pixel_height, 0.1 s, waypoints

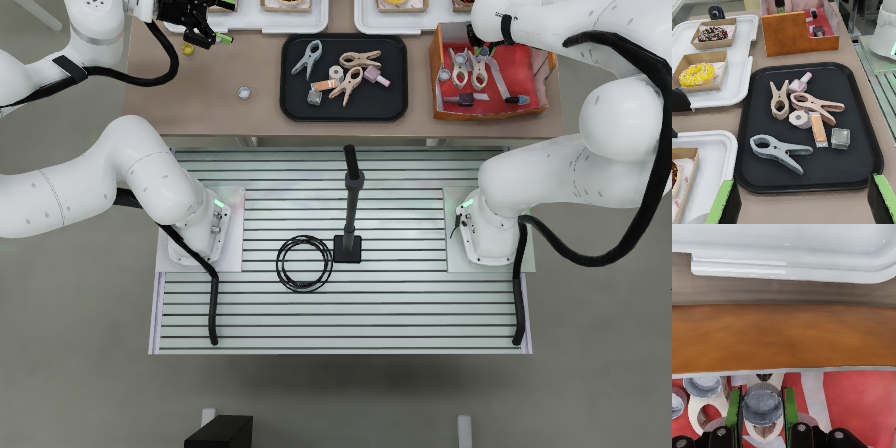R 376 1033 694, 0 100 -1, 100 0 2, 30. L -239 893 668, 90 44 -2, -2 0 -100, 88. Camera 1108, -1 98 22, 100 1 0

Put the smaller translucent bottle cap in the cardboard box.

R483051069501500500470 L234024216500500500500
